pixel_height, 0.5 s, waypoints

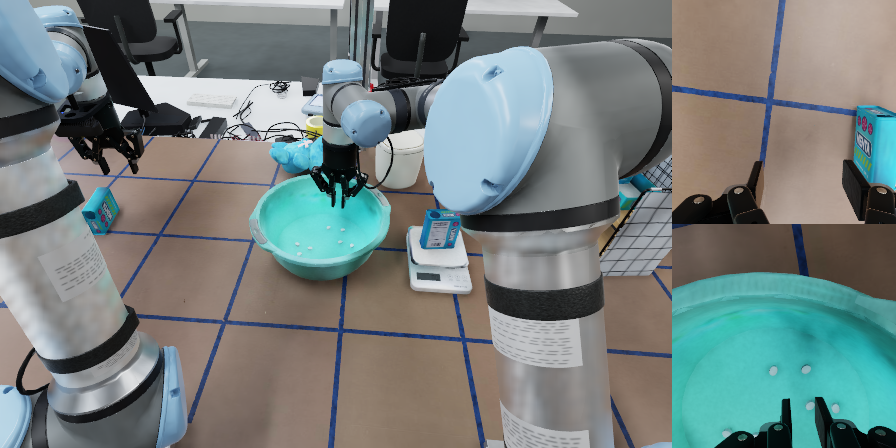R 14 571 714, 0 100 0, 97 0 -24, 21. L -485 489 720, 0 100 0, -100 0 -7, 61. Camera 674, 1 67 74, 100 -1 0

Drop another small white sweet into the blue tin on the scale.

R328219041500504500499 L121170184500500500501
